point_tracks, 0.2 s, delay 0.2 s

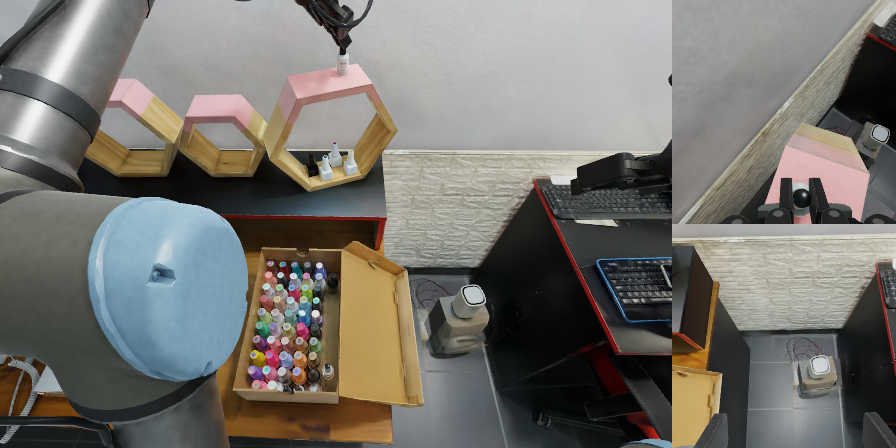R 370 -48 440, 1 13 99, 100 2 -1, 88. L 12 -359 624, 42 24 88, 62 63 -47, 14. Camera 791, -1 -59 -80
0: (705.7, 160.5, 0.321)
1: (566.7, 188.0, 0.440)
2: (646.0, 189.4, 0.439)
10: (312.2, -15.9, 0.519)
11: (347.8, 42.2, 0.616)
12: (336.8, 36.0, 0.632)

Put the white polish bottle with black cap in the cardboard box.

10: (296.6, -25.9, 0.470)
11: (336.0, 38.4, 0.569)
12: (329.5, 34.4, 0.579)
